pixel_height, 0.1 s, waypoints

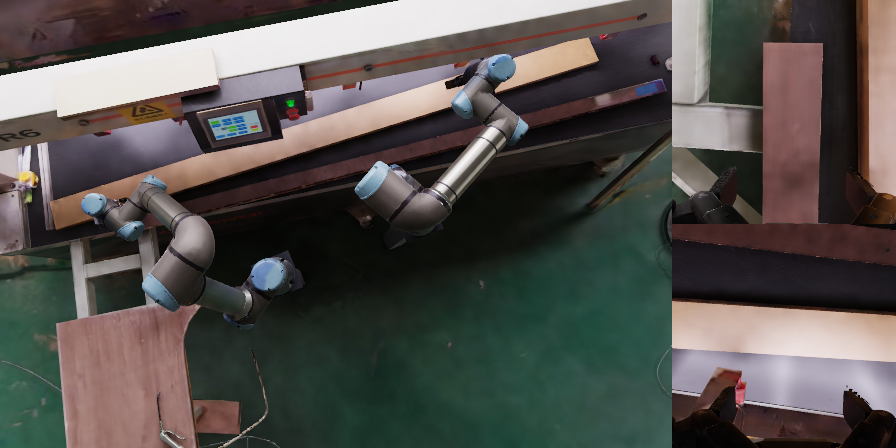R 438 1407 730, -10 93 36, -94 3 -35, 88. L -776 1656 270, 1 100 0, -26 0 97, 88. Camera 1701, 0 99 15, 100 0 0

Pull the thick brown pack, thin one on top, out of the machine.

R483088234501500500500 L139220045500500500499
